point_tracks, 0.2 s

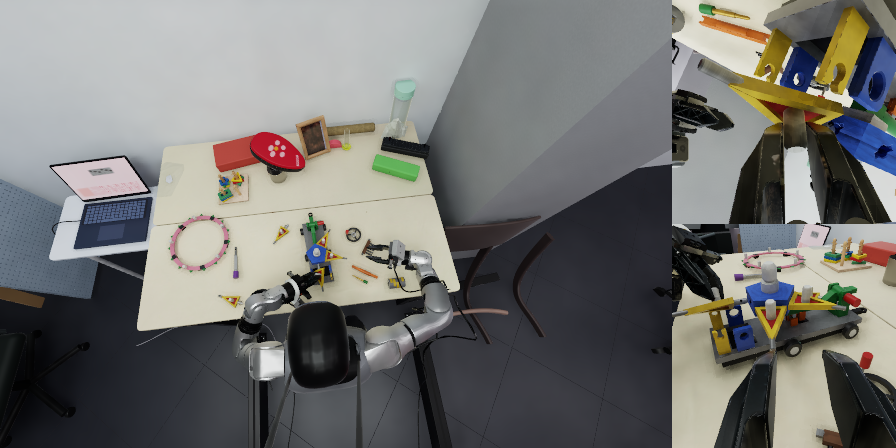R 112 95 901, -97 -12 21, 19 -91 36, 27. L -65 172 903, 72 -29 62, -69 -38 62, 12. Camera 994, -2 -38 -93
0: (406.8, 257.7, 0.876)
1: (368.7, 259.2, 0.892)
2: (370.7, 245.8, 0.909)
10: (286.2, 291.7, 0.828)
11: (313.4, 273.2, 0.912)
12: (319.5, 278.0, 0.893)

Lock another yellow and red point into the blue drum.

0: (406.7, 257.7, 0.876)
1: (368.7, 259.2, 0.892)
2: (370.7, 245.9, 0.909)
10: (286.0, 289.3, 0.831)
11: (314.2, 272.0, 0.913)
12: (318.0, 275.0, 0.900)
